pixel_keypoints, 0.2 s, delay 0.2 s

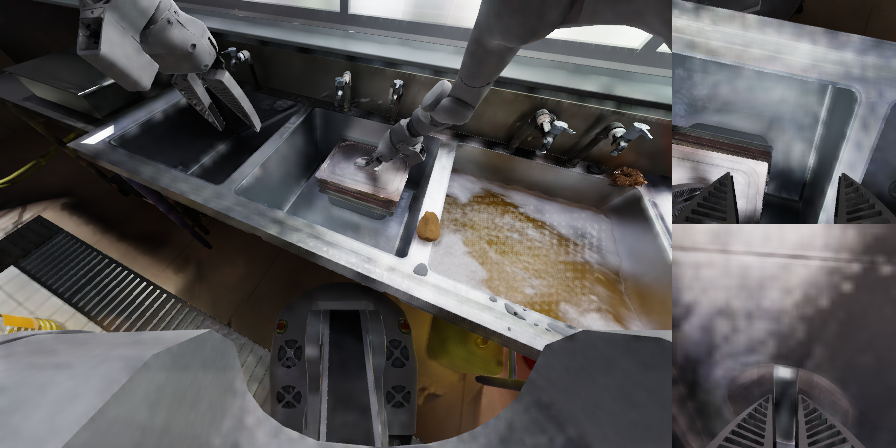R 122 -226 787, -41 16 90, -39 86 -33, 16. L -204 -207 422, 19 31 93, -96 -15 24, 79. Base. Head 0 57. Camera 449, 0 -55 -84

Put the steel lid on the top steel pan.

R551392513532411508531417515 L351259499381349501423351498 B500500500 E500500
